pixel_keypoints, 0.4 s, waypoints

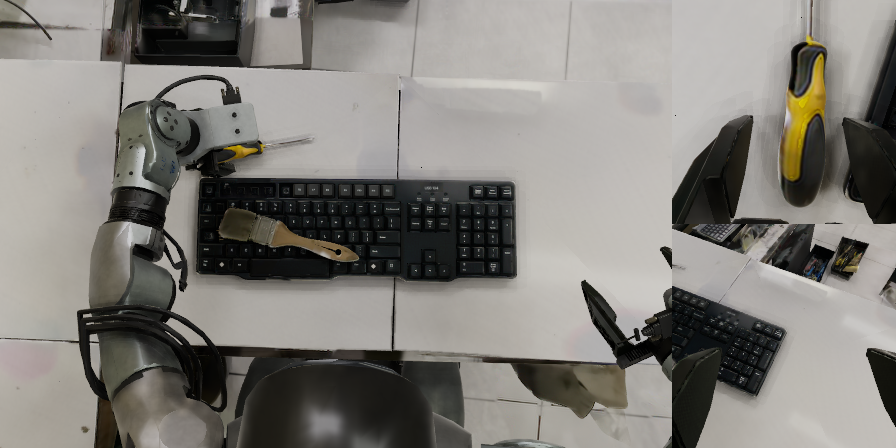R 293 50 631, -31 -71 64, 93 -37 3, 82. L -149 -103 869, 36 3 93, 18 98 -10, 52. Camera 878, -1 -8 -100

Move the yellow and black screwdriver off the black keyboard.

L342369504396427504389356503
